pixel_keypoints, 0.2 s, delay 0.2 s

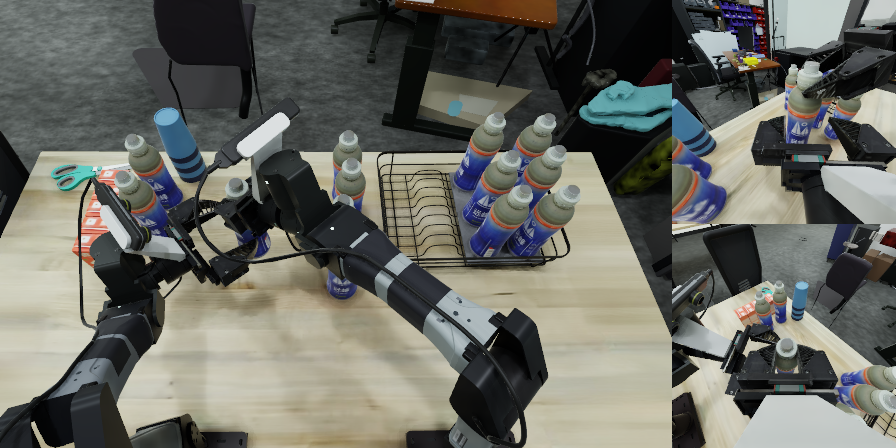R -174 -58 688, -70 -27 66, 63 -67 40, 38. L -186 0 730, 74 -51 43, 66 65 -38, 92. Camera 848, 1 -50 -86

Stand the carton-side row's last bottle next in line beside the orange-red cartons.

R441475503396457516405446493 L354535512430513512393455512
